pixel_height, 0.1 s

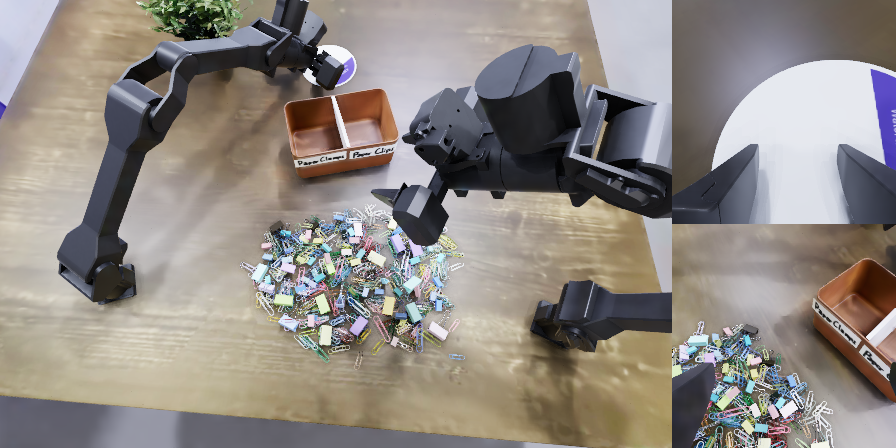R 75 400 237, -67 65 36, 48 0 88, 86. L -39 660 688, 44 66 60, 76 8 -65, 38. Camera 678, 0 93 37, 100 0 0

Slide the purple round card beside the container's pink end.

R396166278 L326060016502504499501
